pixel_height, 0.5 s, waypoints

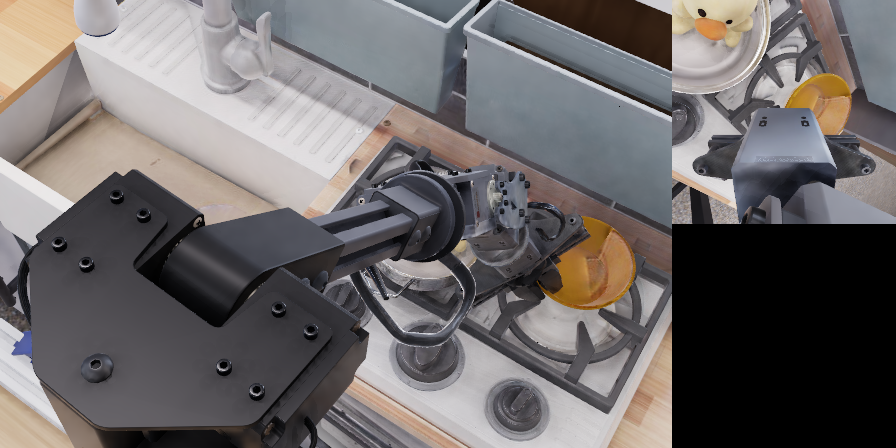R 150 536 314, 46 87 19, 81 -50 32, 6. Camera 602, 0 83 56, 100 0 0

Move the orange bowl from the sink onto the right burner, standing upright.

R542282062499503500494
